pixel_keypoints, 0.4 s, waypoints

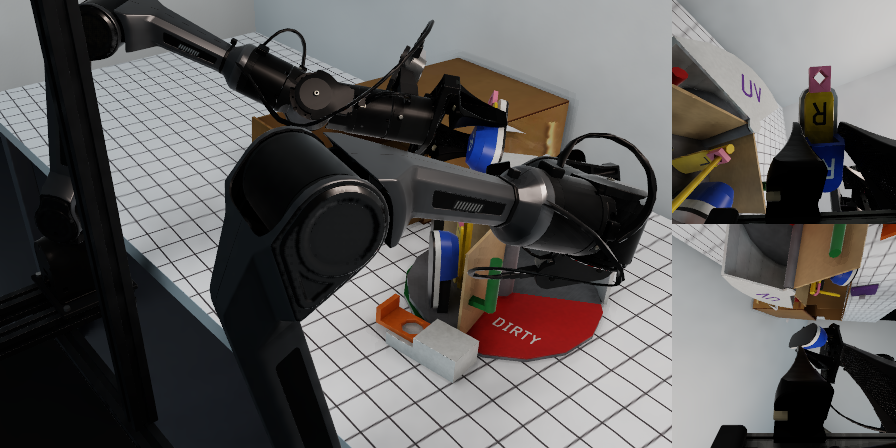R 198 -52 752, -3 -24 97, -98 17 1, 46. L 185 -113 860, 98 14 15, 20 -52 -83, 45. Camera 626, 0 -85 -53

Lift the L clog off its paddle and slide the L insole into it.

R707451544681408541635471537 L503264596579331633573335590
